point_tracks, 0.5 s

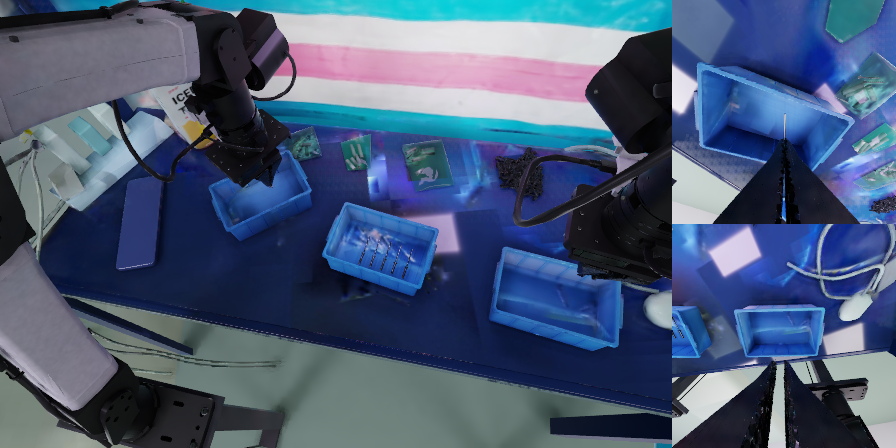R 269 45 414, 12 47 88, 92 28 -27, 11. L -107 -68 599, 11 46 88, 70 -67 26, 3. Camera 550, -11 -46 -88
0: (660.1, 209.8, 0.309)
1: (575.0, 261.9, 0.419)
2: (607.3, 271.1, 0.410)
10: (239.9, 125.7, 0.494)
11: (271.1, 174.6, 0.602)
12: (260.1, 184.0, 0.596)

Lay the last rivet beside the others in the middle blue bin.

0: (659.9, 209.8, 0.309)
1: (575.3, 262.0, 0.419)
2: (606.9, 271.0, 0.410)
10: (295.5, 152.6, 0.418)
11: (319.8, 208.7, 0.523)
12: (305.0, 208.8, 0.525)
